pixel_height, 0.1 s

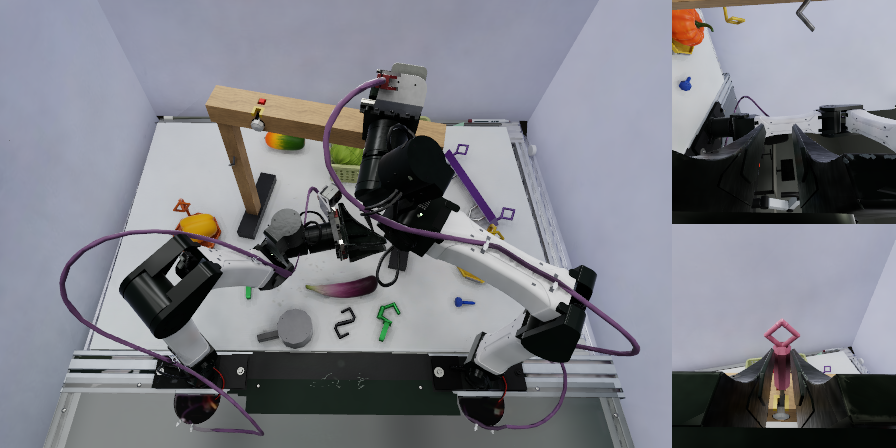R 99 438 492, 21 -20 96, 98 1 -21, 18. L 97 723 386, 98 -8 19, -8 -100 -4, 30. Camera 944, 1 86 51, 100 -1 0

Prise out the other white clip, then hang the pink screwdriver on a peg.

R394094505497500499495 L379242220500500500499
